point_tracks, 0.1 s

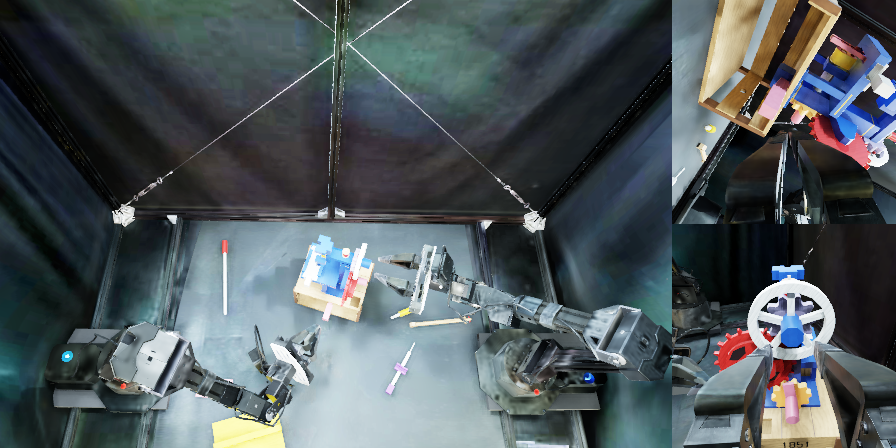R 100 97 1054, -96 -27 9, 28 -85 44, 31. L -46 250 1130, 46 -68 57, -33 -72 -60, 0. Camera 1231, 3 -45 -89
0: (434.2, 282.8, 1.042)
1: (378.4, 278.2, 1.042)
2: (383.9, 257.6, 1.065)
10: (290.5, 372.5, 1.062)
11: (315.0, 326.6, 1.124)
12: (318.0, 331.5, 1.136)

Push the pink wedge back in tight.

0: (434.1, 282.8, 1.042)
1: (378.3, 278.4, 1.042)
2: (383.9, 257.3, 1.065)
10: (292.2, 370.3, 1.069)
11: (317.1, 325.6, 1.133)
12: (320.0, 330.8, 1.145)
